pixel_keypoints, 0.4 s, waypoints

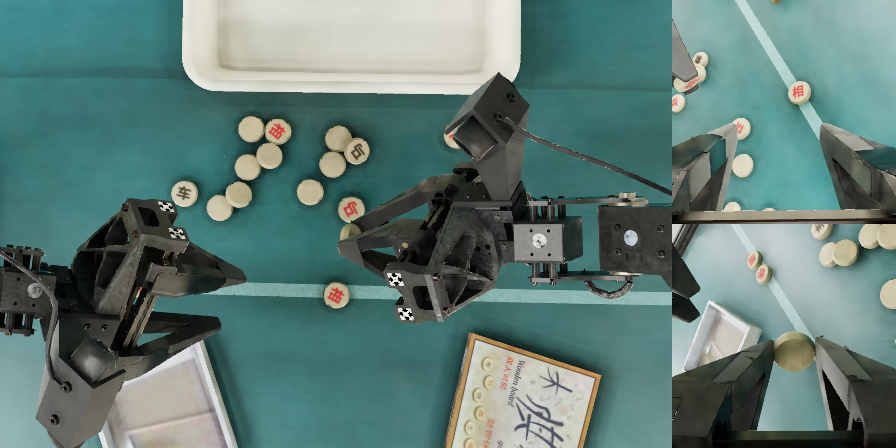R 20 9 752, -86 0 51, 43 -54 72, 21. L -90 61 737, 82 12 55, -43 77 47, 44. Camera 863, -1 -5 -100

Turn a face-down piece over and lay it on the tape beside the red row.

R680605532520621466522580458 L285608556442662490448569469
